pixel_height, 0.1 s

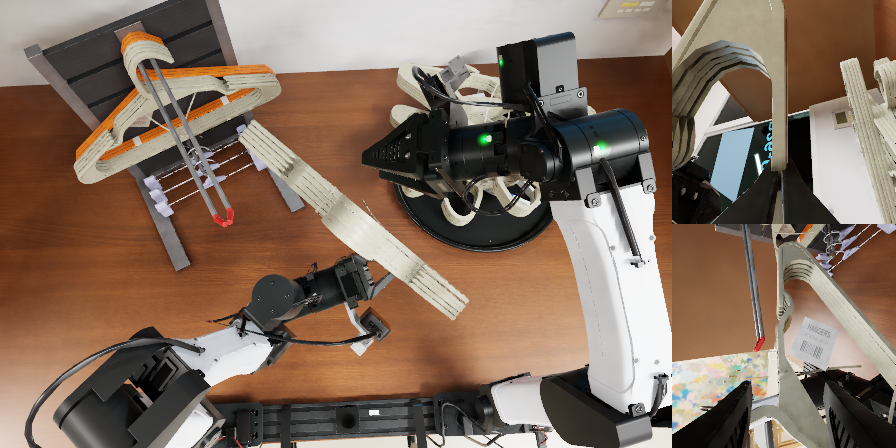R 48 481 263, -88 47 12, 48 88 8, 46. L 87 650 195, 94 -19 30, 6 92 40, 4. Camera 900, -1 93 36, 100 1 0

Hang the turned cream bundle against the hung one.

R411155411515511480500 L390260233488478498496
